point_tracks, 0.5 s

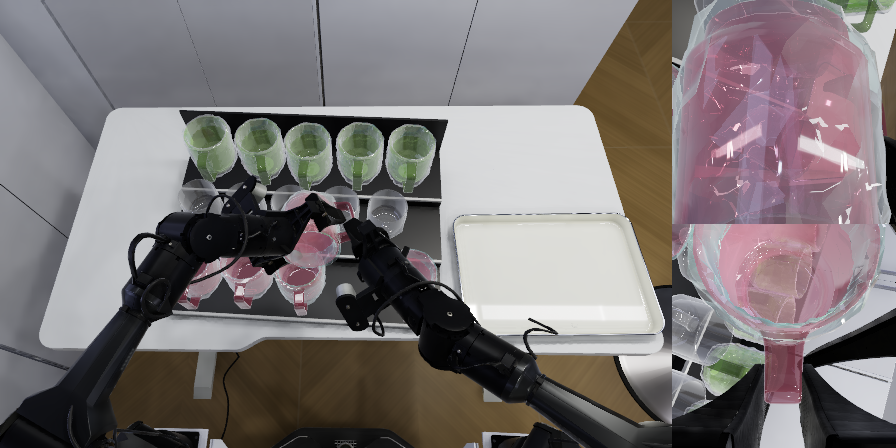R 29 13 693, -46 -54 70, -31 -64 -70, 18. L -34 17 722, 62 1 78, 65 -56 -51, 99. Camera 881, -2 -46 -89
0: (399.2, 282.5, 0.608)
1: (358.5, 240.2, 0.706)
2: (351.3, 224.2, 0.679)
10: (257.1, 235.2, 0.628)
11: (339.5, 212.8, 0.692)
12: (291.8, 254.7, 0.752)

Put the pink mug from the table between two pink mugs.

0: (400.0, 283.0, 0.609)
1: (357.5, 236.7, 0.700)
2: (353.6, 228.5, 0.686)
10: (245.3, 235.6, 0.613)
11: (330.2, 212.1, 0.677)
12: (281.6, 254.1, 0.738)
